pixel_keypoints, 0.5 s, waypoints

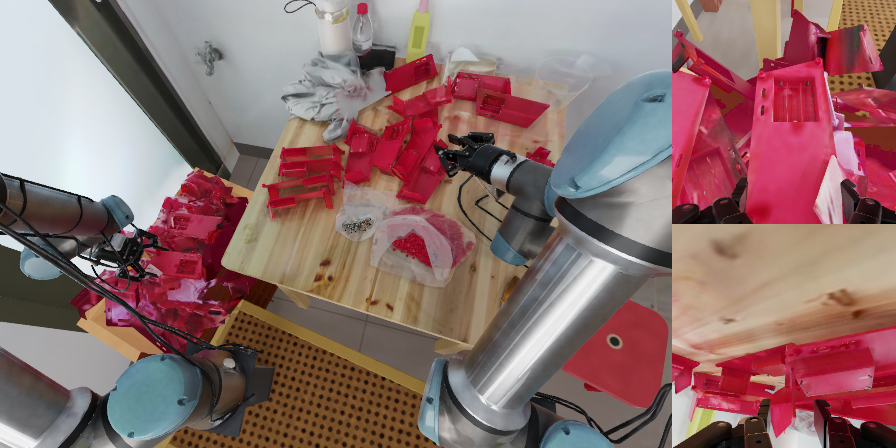R 271 -198 808, -44 -49 75, -79 61 -6, 39. L -512 116 958, 59 40 70, -14 91 -39, 74. Camera 921, -8 -41 -91

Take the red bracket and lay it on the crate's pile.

R644405508610377505603384508 L286539506321586503335534509
